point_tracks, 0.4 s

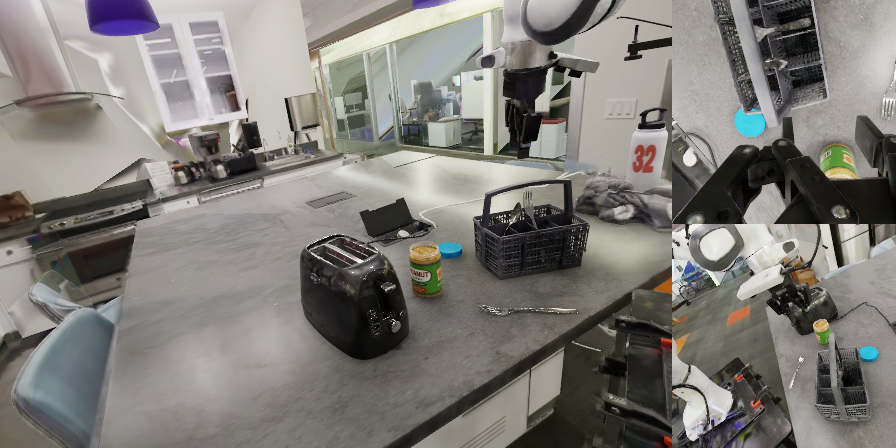R 393 -160 756, 19 84 51, -11 53 -84, 50. Camera 502, -15 -92 -36
0: (523.4, 91.7, 0.695)
1: (513.8, 143.8, 0.785)
2: (524.6, 155.4, 0.726)

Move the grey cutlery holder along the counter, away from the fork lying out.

0: (536.2, 100.9, 0.728)
1: (522.4, 148.7, 0.822)
2: (538.1, 160.7, 0.764)
